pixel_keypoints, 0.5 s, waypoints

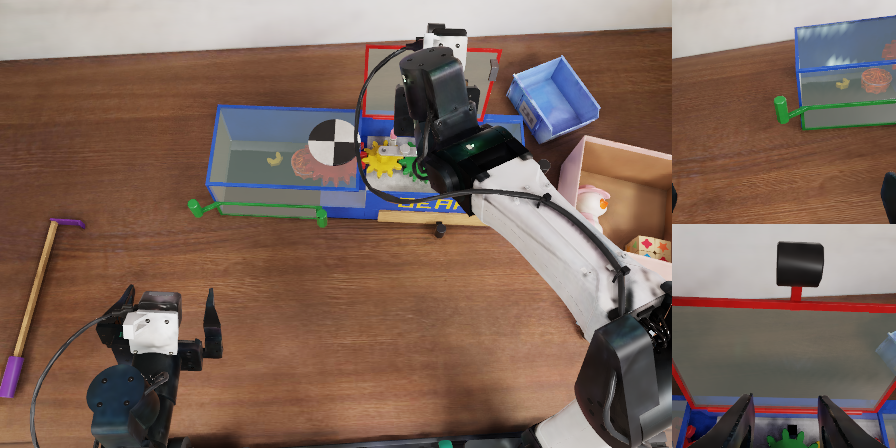R 130 -188 769, 6 -57 82, 100 2 -6, 33. L -217 95 735, -2 -78 63, 99 6 10, 99. Camera 885, -1 -37 -93

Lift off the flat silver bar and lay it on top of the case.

R585355533559343549592344551 L319737500
